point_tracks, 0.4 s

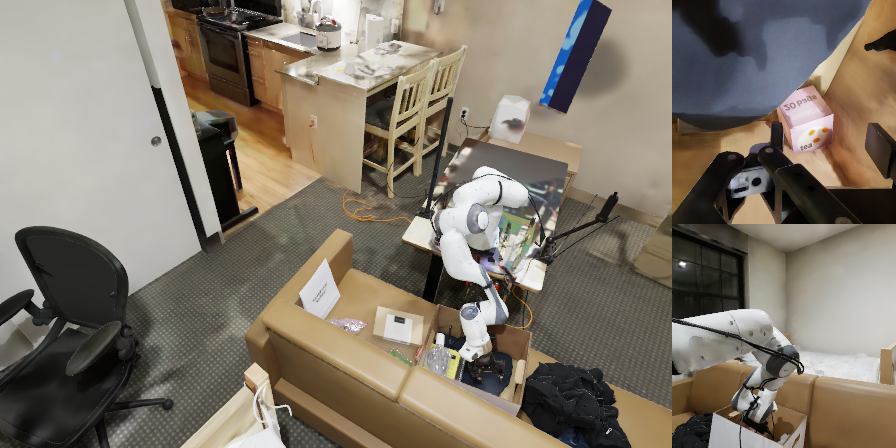R 637 645 1595, 36 89 27, 88 -23 -42, 63. Camera 1680, 0 -75 -66
0: (483.9, 358.3, 1.563)
1: (481.0, 382.2, 1.613)
2: (502.3, 381.1, 1.578)

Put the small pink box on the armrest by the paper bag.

0: (486.4, 367.4, 1.562)
1: (482.9, 392.1, 1.608)
2: (504.3, 390.8, 1.576)
